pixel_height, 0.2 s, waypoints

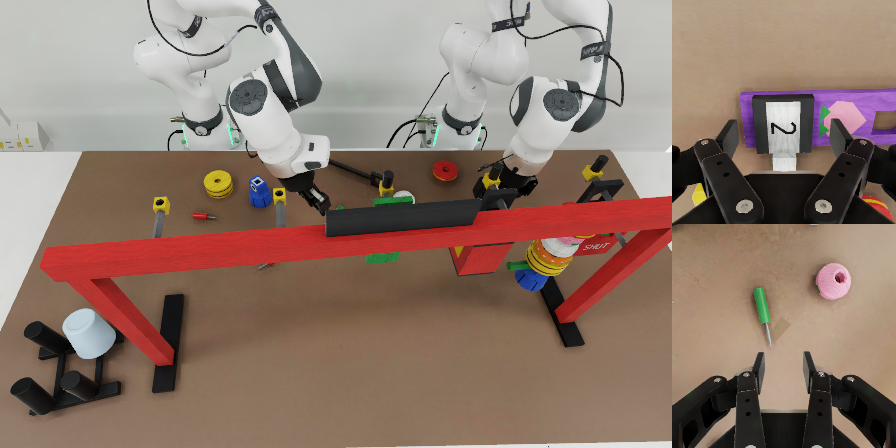R -28 760 598, 33 94 9, 63 -16 -76, 41. L 428 840 679, -3 100 9, -100 -2 -10, 77. Camera 876, 1 81 58, 100 -2 0

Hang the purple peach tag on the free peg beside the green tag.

R296186201476532490501 L492208021499498498499
